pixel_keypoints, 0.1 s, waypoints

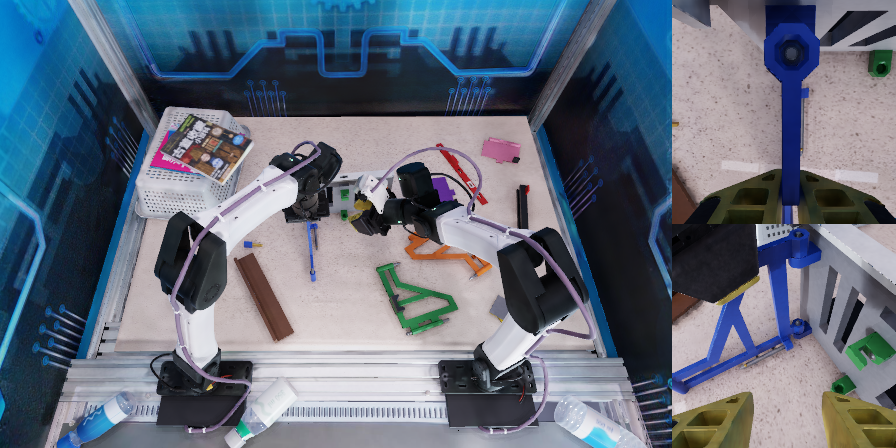R 46 -25 963, -79 1 62, 38 -79 49, 33. L -68 -21 973, -2 26 97, 99 -9 4, 6. Camera 970, -1 -49 -87

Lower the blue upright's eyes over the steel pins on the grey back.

R577525466531540490547514497 L468463500482485500461489500
